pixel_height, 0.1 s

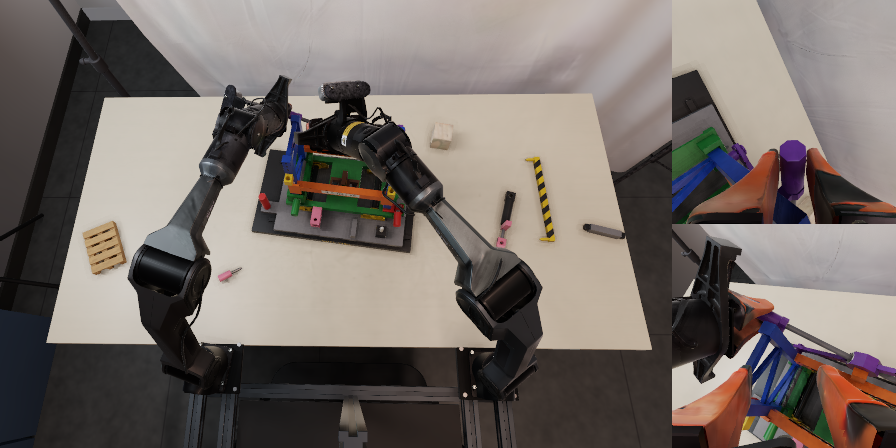R -43 672 432, -45 66 60, 89 33 30, 50. L -135 737 511, 18 74 65, 40 -66 64, 17. Camera 980, -3 94 33, 100 3 0

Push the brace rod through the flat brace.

R324127308500500500501 L284114242500500500483
